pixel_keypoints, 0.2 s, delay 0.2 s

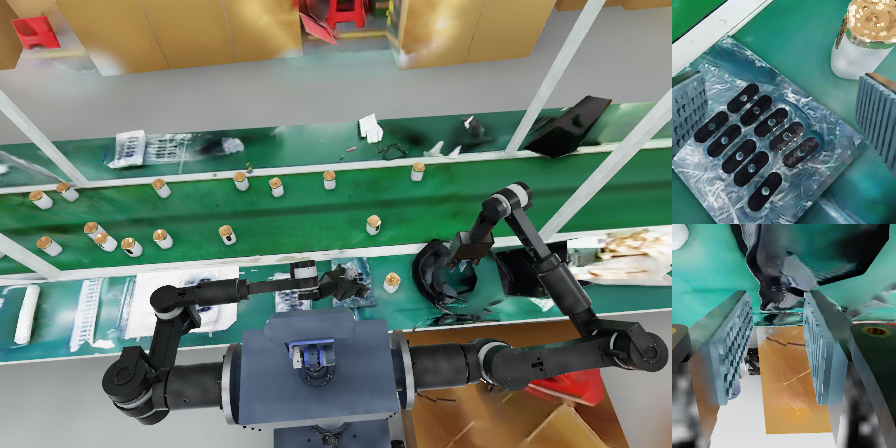R 381 137 1207, 2 50 87, 100 -5 1, 27. L 81 190 1346, 45 -1 89, 73 58 -36, 71. Camera 1398, -1 -50 -87

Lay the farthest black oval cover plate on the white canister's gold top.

R630540500614565500626564500 L484575455509583462486557463
